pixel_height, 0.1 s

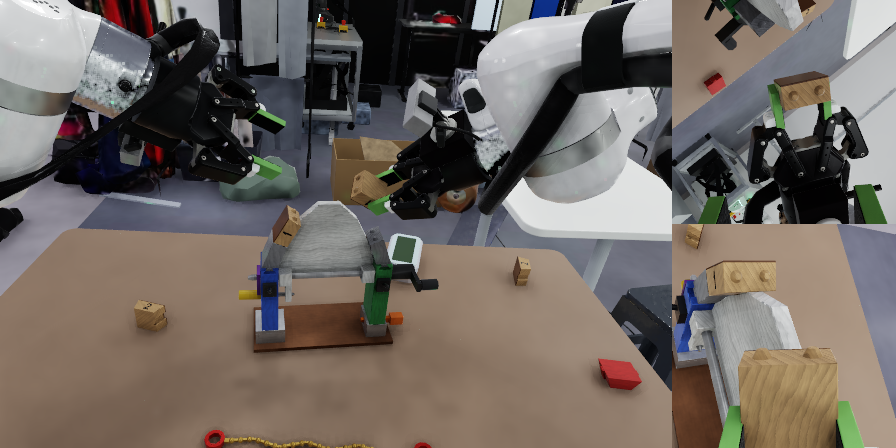R 83 301 631, -71 59 38, 13 -41 90, 45. L -64 211 559, 80 49 35, -1 -57 82, 64. Camera 593, 3 49 87, 100 -6 0

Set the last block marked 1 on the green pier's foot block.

R367187310509491502460 L275148382500500501499
